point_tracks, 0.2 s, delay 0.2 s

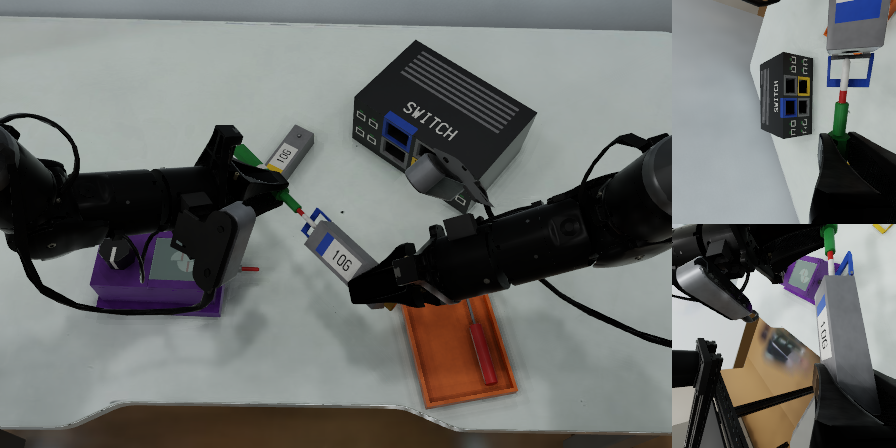R 32 60 580, -84 28 47, 51 8 86, 24. L -66 -34 641, 76 -11 65, -34 78 53, 15. Camera 707, 1 -48 -88
0: (493.7, 255.7, 0.523)
1: (358.6, 288.7, 0.561)
2: (380.7, 288.1, 0.599)
10: (162.4, 201.0, 0.564)
11: (267.0, 204.2, 0.650)
12: (276.9, 176.4, 0.632)

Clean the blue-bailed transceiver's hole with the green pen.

0: (502.8, 263.8, 0.520)
1: (372.7, 296.2, 0.568)
2: (382.7, 295.9, 0.585)
10: (151.9, 195.7, 0.574)
11: (254.2, 191.8, 0.661)
12: (259.4, 175.9, 0.651)
